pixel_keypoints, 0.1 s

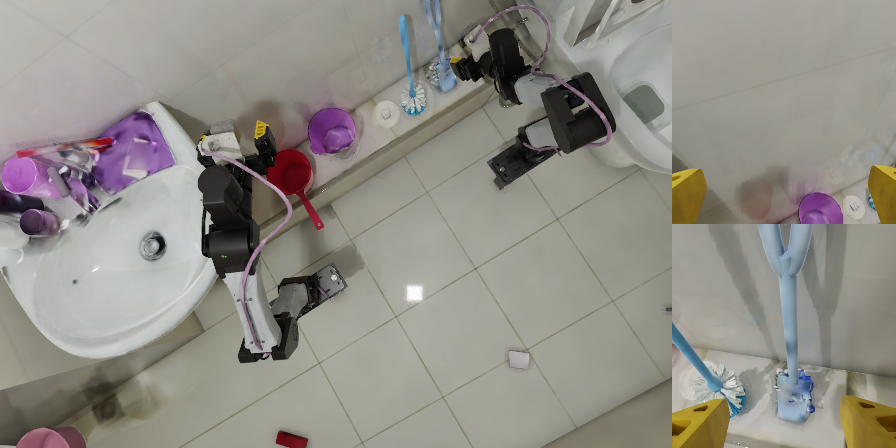R 336 -450 1374, -46 -51 73, 73 -68 -1, 57. L -188 -177 995, -7 -90 44, 98 -15 -15, 82. Camera 1665, -16 -9 -98

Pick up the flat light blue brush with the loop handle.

R657266507615256502633230502 L411434501435346499387359499
